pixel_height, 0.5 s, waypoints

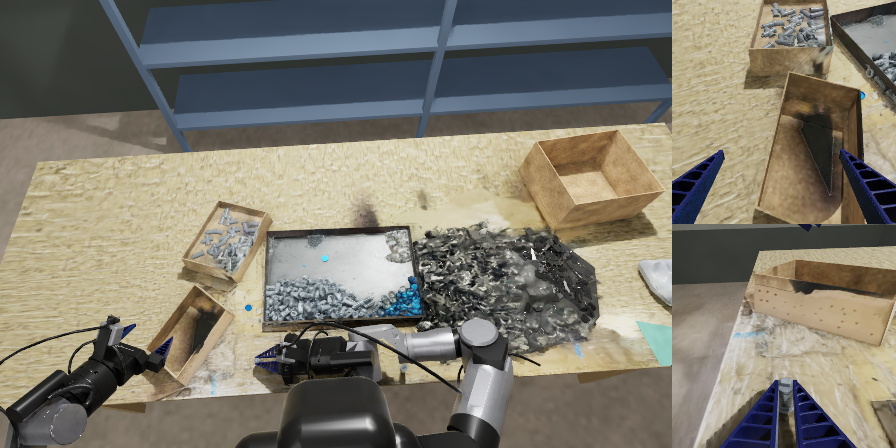R -225 1072 192, -97 26 -1, -1 0 100, 14. L -470 972 239, 26 59 76, 95 -2 -31, 103. Camera 1105, -2 88 48, 100 2 0

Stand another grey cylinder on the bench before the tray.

R258359054500500498495
